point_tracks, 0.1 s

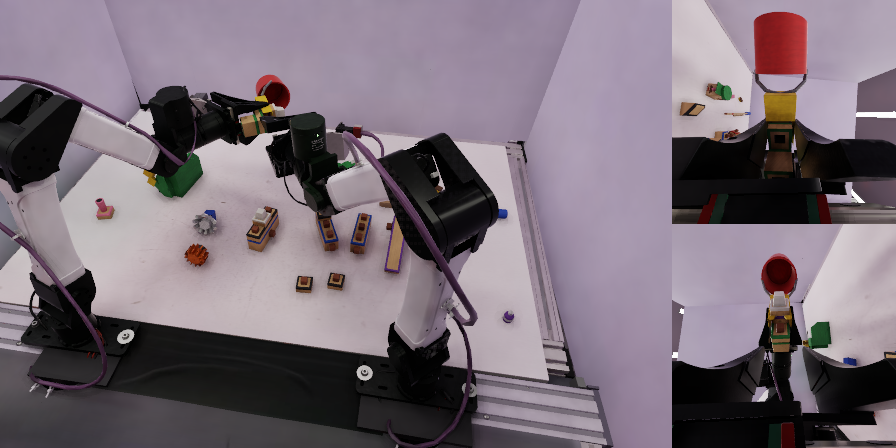R -130 -181 869, -33 -59 74, 7 76 64, 61. L -157 -237 932, 70 -49 52, -4 -75 -66, 39. Camera 727, 0 -70 -71
0: (285.6, 162.9, 0.781)
1: (267.6, 114.9, 0.843)
2: (274.4, 151.4, 0.896)
10: (215.7, 135.0, 0.870)
11: (260.7, 100.4, 0.912)
12: (264.9, 125.6, 0.951)

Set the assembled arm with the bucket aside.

0: (281.3, 156.1, 0.792)
1: (264.6, 108.3, 0.853)
2: (271.5, 144.6, 0.907)
10: (215.8, 134.5, 0.868)
11: (261.5, 102.6, 0.914)
12: (264.9, 122.7, 0.945)
